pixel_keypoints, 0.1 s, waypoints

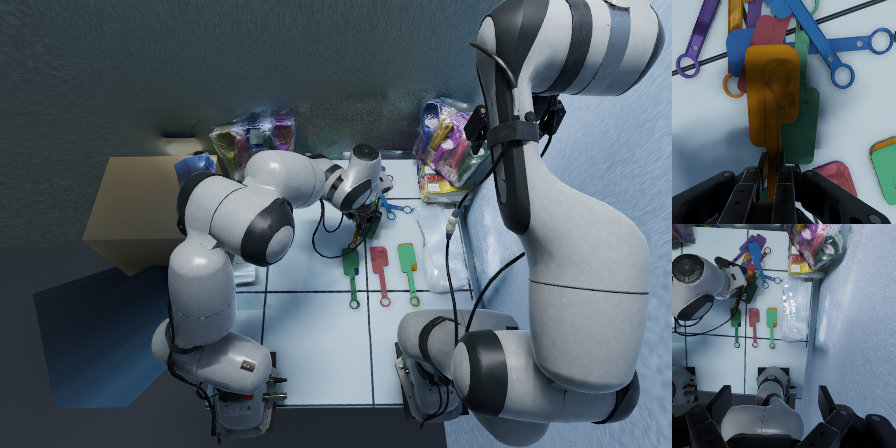R 299 -135 719, 1 48 88, 100 -7 3, 90. L 78 1 1278, 1 51 86, 95 26 -17, 14. Camera 1183, -1 -48 -88

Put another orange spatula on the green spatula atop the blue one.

R688317500632394500690388500 L519514451522541457515540454
